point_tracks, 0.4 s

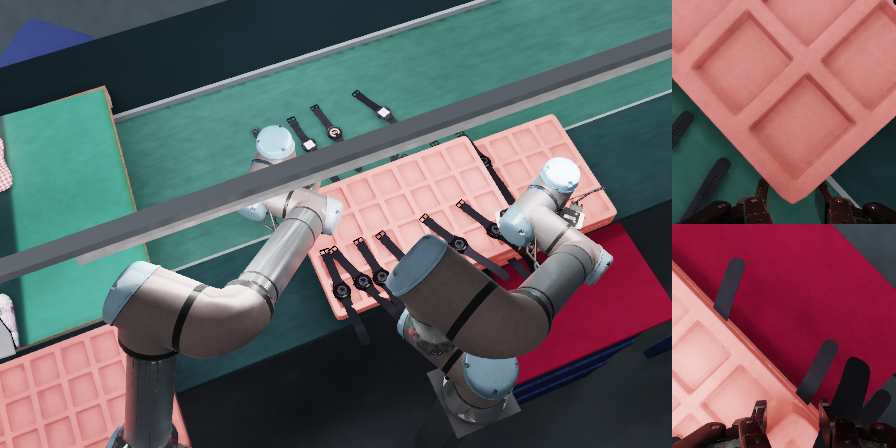R 456 40 1671, 1 45 89, -38 83 -42, 45. L -116 -55 1727, 3 37 93, -37 86 -34, 40. Camera 1622, 0 -45 -89
0: (538.3, 217.7, 1.564)
1: (529.2, 229.4, 1.685)
2: (521.9, 252.0, 1.658)
10: (284.4, 181.0, 1.616)
11: (284.5, 212.2, 1.717)
12: (294.0, 191.5, 1.737)

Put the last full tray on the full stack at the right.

0: (605.4, 190.8, 1.593)
1: (589.8, 210.2, 1.706)
2: (587.2, 219.6, 1.694)
10: (354.6, 154.0, 1.644)
11: (353.5, 179.5, 1.752)
12: (356.6, 172.5, 1.759)
